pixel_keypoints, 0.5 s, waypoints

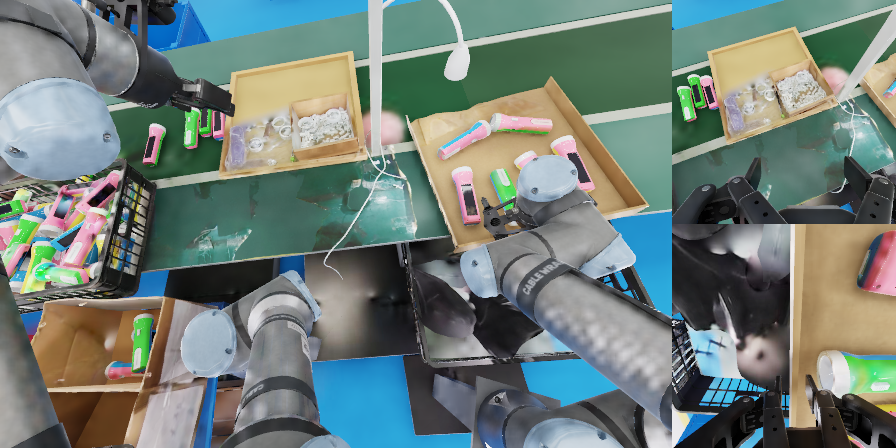R 482 17 696, 49 29 82, -18 -89 42, 30. L -220 -204 500, 26 -6 96, 95 19 -25, 88. Camera 751, -14 -40 -90

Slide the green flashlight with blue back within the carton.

R698492528695519533692509515
